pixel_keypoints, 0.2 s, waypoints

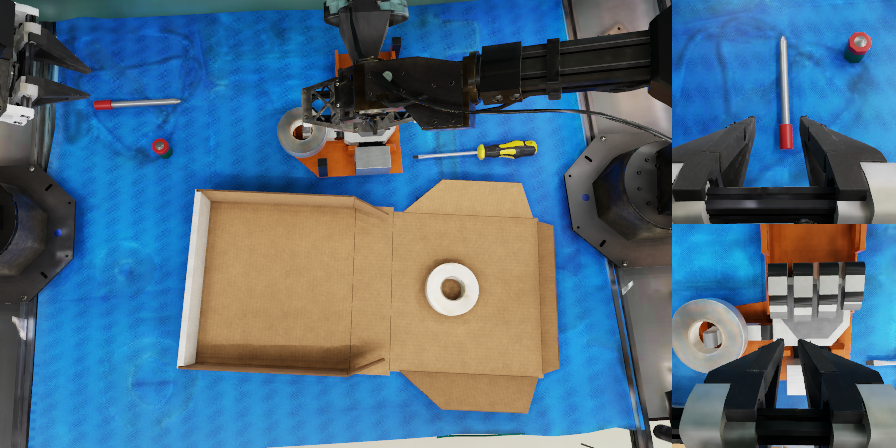R 31 -154 723, -1 -11 99, 100 -4 1, 9. L -368 -205 747, 69 8 72, 4 99 -15, 29. Camera 771, 0 -21 -98

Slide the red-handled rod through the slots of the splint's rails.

R528318500510335500535333500 L156262528249322522250280523
